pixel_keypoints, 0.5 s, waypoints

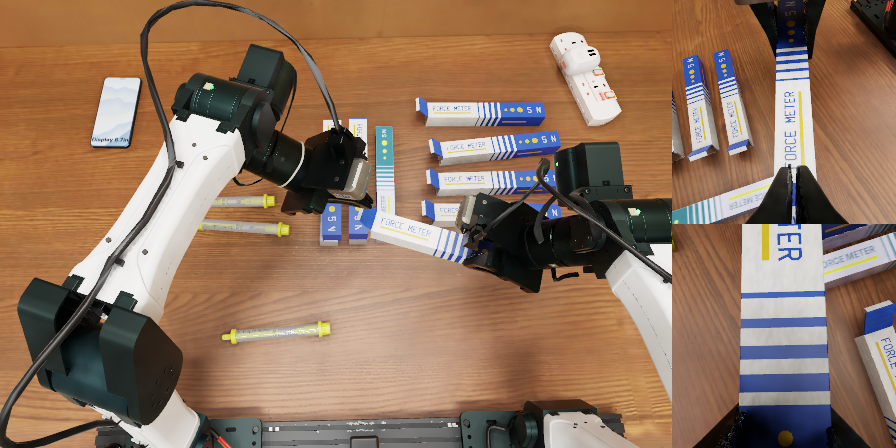R 197 40 664, -48 14 87, 31 -90 32, 32. L 33 -30 611, 81 37 46, -31 93 -21, 3. Camera 801, -1 -34 -94

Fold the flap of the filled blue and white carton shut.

R714529500637566501644520499 L467413510538480523542461522
